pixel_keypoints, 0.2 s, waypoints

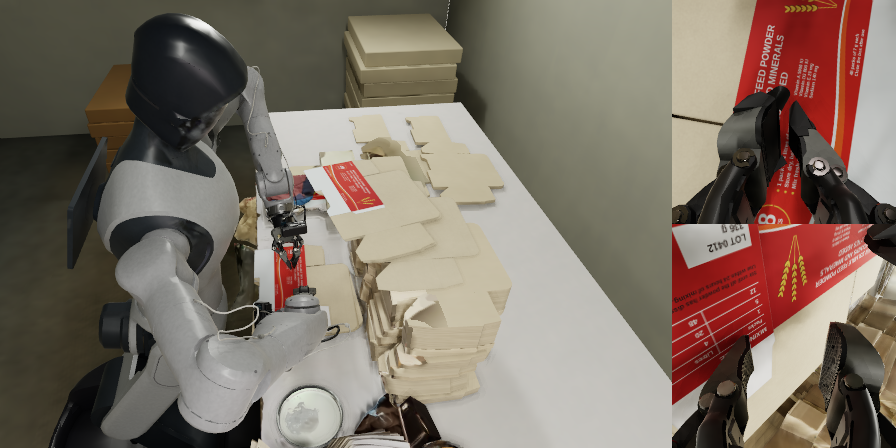R -81 205 1242, -5 1 100, -4 -100 1, 49. L -127 119 1354, 22 97 -10, -96 19 -22, 0. Camera 996, 0 -78 -63

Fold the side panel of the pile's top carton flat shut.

R470628491471639491470595492 L447500502452562500459560500
